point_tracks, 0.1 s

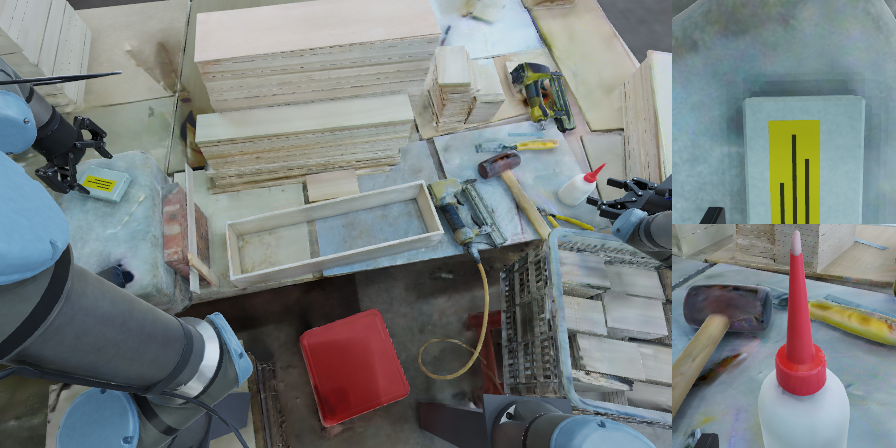R 699 -91 940, -52 -40 76, 79 -56 25, 88. L -510 -105 751, 3 43 90, 25 -88 41, 88. Camera 938, -3 -43 -90
0: (650.8, 206.2, 0.849)
1: (584.8, 201.0, 0.926)
2: (609.1, 179.4, 0.953)
10: (55.3, 138.5, 0.643)
11: (110.5, 154.7, 0.773)
12: (84.0, 196.1, 0.729)

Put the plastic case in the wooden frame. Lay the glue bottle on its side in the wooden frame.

0: (643.7, 204.7, 0.861)
1: (579.1, 199.6, 0.938)
2: (603.3, 178.4, 0.965)
10: (56.2, 142.5, 0.653)
11: (110.5, 157.8, 0.784)
12: (84.4, 198.8, 0.740)
